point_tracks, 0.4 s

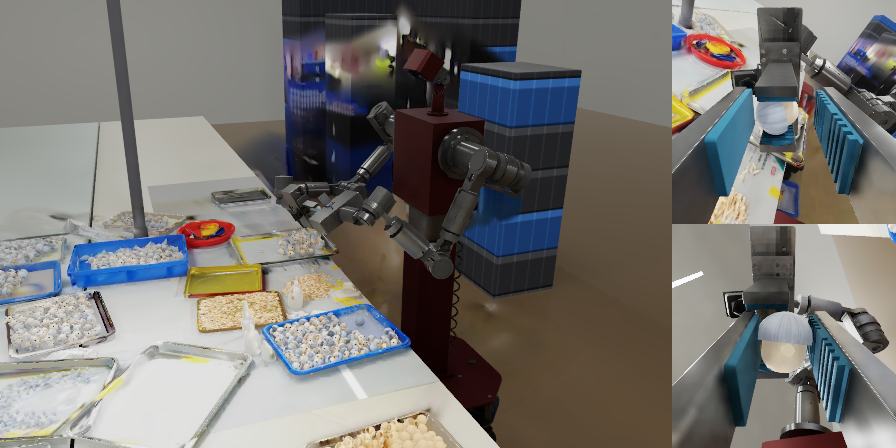R -58 -42 1839, 43 12 -90, 50 79 35, 24. L -49 -49 1815, -42 -12 90, 76 -59 28, 34. Camera 839, 0 -94 -34
0: (302.3, 206.4, 1.946)
1: (313.3, 204.4, 1.831)
2: (320.7, 216.0, 1.846)
10: (336.5, 211.9, 1.707)
11: (326.4, 202.6, 1.823)
12: (312.9, 213.1, 1.808)

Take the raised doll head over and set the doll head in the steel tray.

0: (302.3, 206.4, 1.946)
1: (314.1, 205.6, 1.833)
2: (320.0, 214.8, 1.845)
10: (337.0, 210.9, 1.704)
11: (326.9, 201.6, 1.819)
12: (313.3, 211.9, 1.805)
